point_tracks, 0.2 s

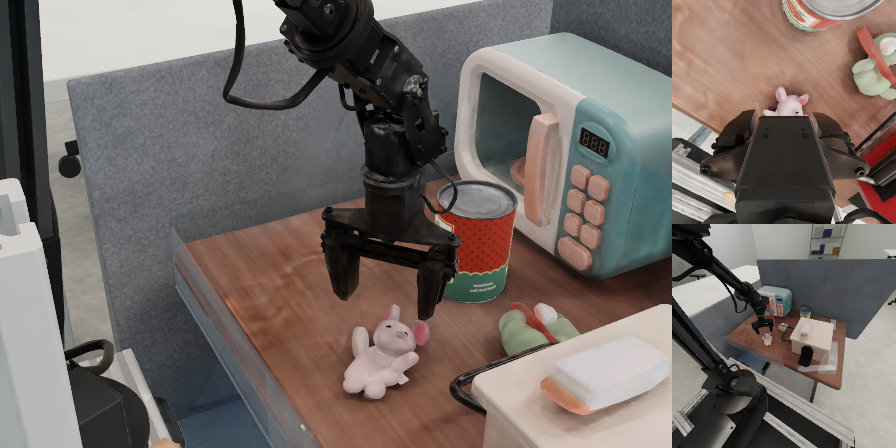R 37 46 640, 2 85 53, 91 20 -35, 56. Camera 423, 0 -86 -51
0: (389.6, 137.9, 0.576)
1: (339.3, 276.9, 0.653)
2: (438.6, 300.8, 0.626)

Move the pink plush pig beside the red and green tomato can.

0: (393.8, 161.6, 0.586)
1: (340.6, 298.0, 0.661)
2: (438.9, 323.0, 0.634)
